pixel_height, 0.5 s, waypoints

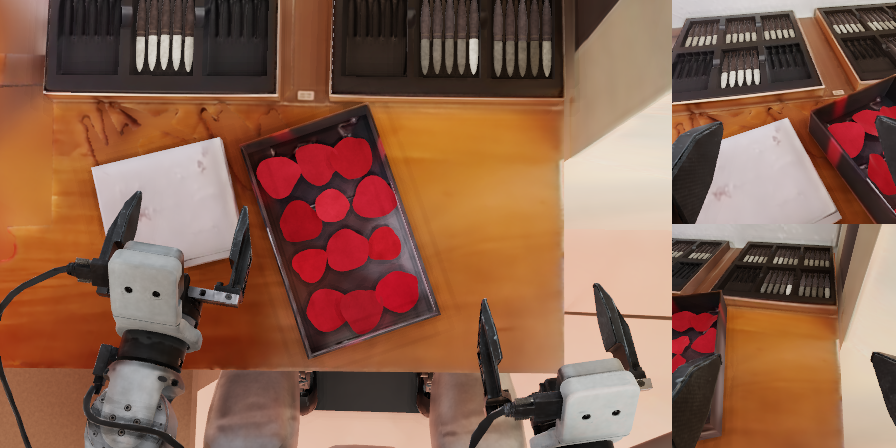R 147 589 -5, -13 31 94, 99 2 13, 82. L -135 604 70, 15 33 93, 99 1 -16, 82. Camera 709, -2 99 10, 100 2 0

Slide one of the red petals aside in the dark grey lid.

R562325121 L204217098498533520424
